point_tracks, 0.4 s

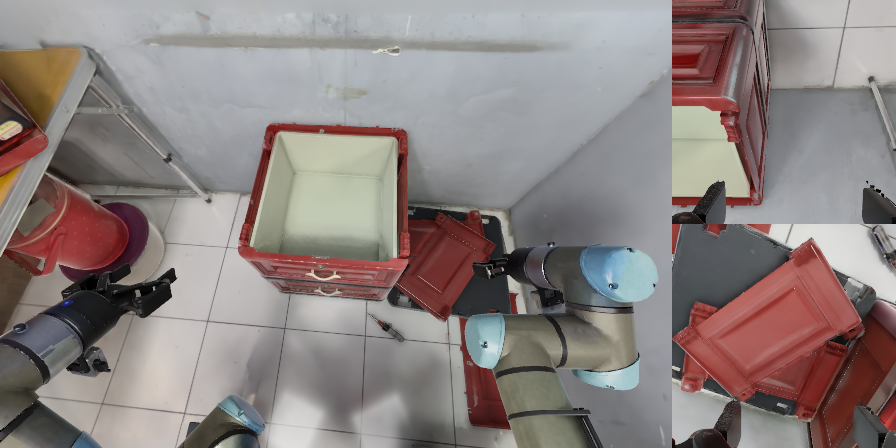R 375 93 693, -5 9 100, -97 24 -7, 74. L -348 87 538, 13 -37 92, -99 -10 10, 88. Camera 1135, -4 -41 -91
0: (525.5, 265.3, 0.574)
1: (508.5, 257.6, 0.696)
2: (472.4, 267.3, 0.690)
10: (92.8, 312.0, 0.428)
11: (125.0, 266.9, 0.543)
12: (177.8, 273.8, 0.532)

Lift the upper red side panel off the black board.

0: (500.8, 235.9, 0.696)
1: (487.5, 235.0, 0.821)
2: (459.8, 248.6, 0.807)
10: (101.6, 292.2, 0.422)
11: (134.4, 256.7, 0.543)
12: (187.0, 265.0, 0.531)
